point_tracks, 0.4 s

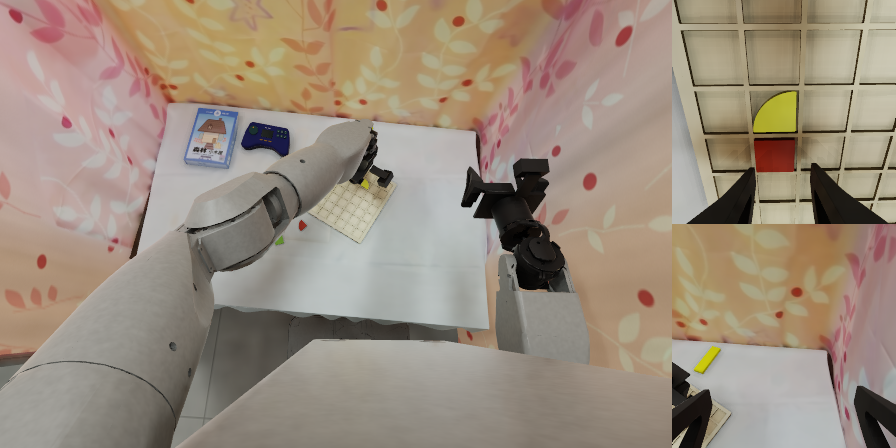R 308 -99 647, 2 -78 63, 100 2 0, 89. L 58 -143 997, -1 30 95, -54 80 -26, 34. Base. Head 0 74. Camera 942, 0 -28 -96
0: (513.9, 220.5, 0.572)
1: (466.1, 172.6, 0.647)
2: (522.1, 173.5, 0.647)
10: (358.5, 156.7, 0.883)
11: (350.8, 183.4, 0.990)
12: (360.1, 169.8, 1.004)
base: (0.000, 0.000, 0.000)
head: (0.000, 1.286)

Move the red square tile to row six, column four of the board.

10: (357.9, 155.2, 0.892)
11: (350.2, 181.9, 0.999)
12: (359.6, 168.3, 1.013)
head: (0.000, 1.285)
